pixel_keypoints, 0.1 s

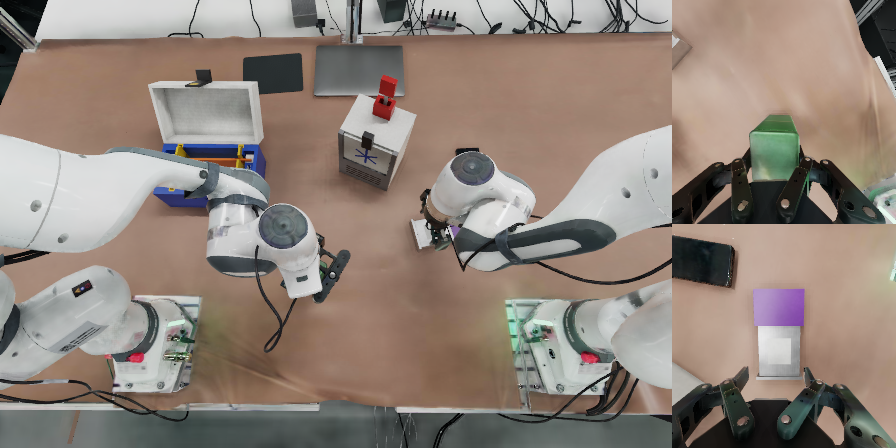R 250 11 907, 3 31 95, 20 93 -31, 85. L -74 111 820, 2 31 95, -51 82 -25, 65. Camera 933, -2 -31 -95

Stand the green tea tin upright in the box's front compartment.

R603484500586482499597531501 L464551496465578502475555490
